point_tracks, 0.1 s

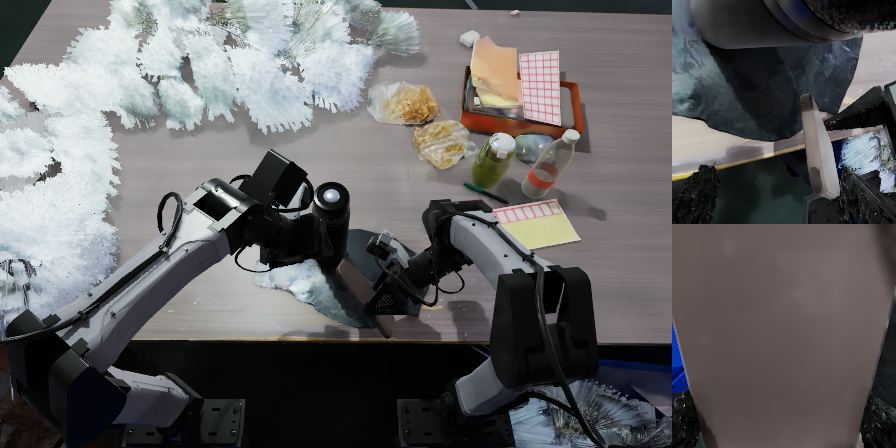R 71 142 769, -76 55 36, 24 -28 93, 78. L -39 51 723, 45 32 83, 89 -23 -40, 60. Camera 840, 3 -53 -85
0: (427.9, 267.2, 0.726)
1: (369.9, 312.3, 0.724)
2: (377.9, 288.5, 0.815)
10: (274.6, 232.5, 0.623)
11: (334.2, 248.5, 0.707)
12: (294.7, 257.5, 0.739)

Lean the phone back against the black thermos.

0: (423.3, 265.9, 0.727)
1: (367.2, 305.1, 0.744)
2: (372.2, 291.5, 0.797)
10: (259.7, 246.3, 0.609)
11: (324.5, 254.8, 0.690)
12: (292.4, 274.1, 0.716)
